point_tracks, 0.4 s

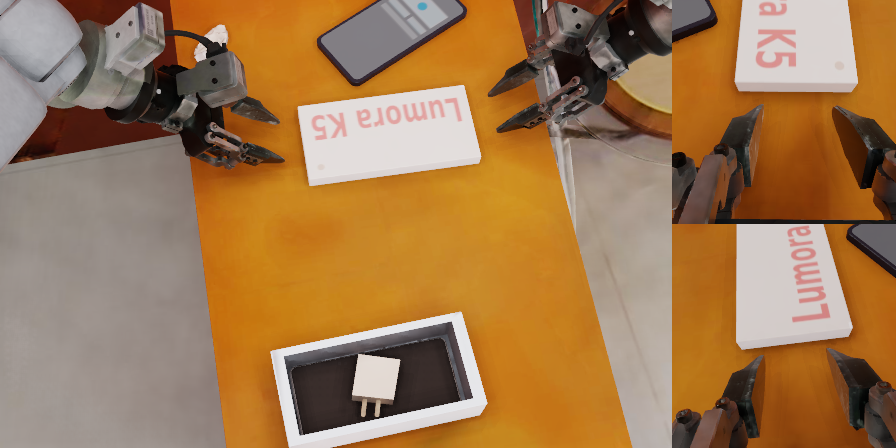R 181 -126 1033, -69 38 61, -14 -90 40, 44. L -68 -92 1020, 69 20 70, 14 90 -40, 47. Camera 925, 0 -41 -91
0: (596.0, 55.0, 0.959)
1: (507.9, 134.5, 1.020)
2: (495.5, 84.2, 1.046)
10: (184.1, 106.7, 0.937)
11: (276.5, 166.3, 1.007)
12: (269.3, 112.4, 1.034)

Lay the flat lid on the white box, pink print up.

0: (595.3, 56.7, 0.962)
1: (507.5, 136.1, 1.022)
2: (495.0, 85.8, 1.048)
10: (186.5, 106.6, 0.938)
11: (278.9, 166.3, 1.008)
12: (271.6, 112.0, 1.036)
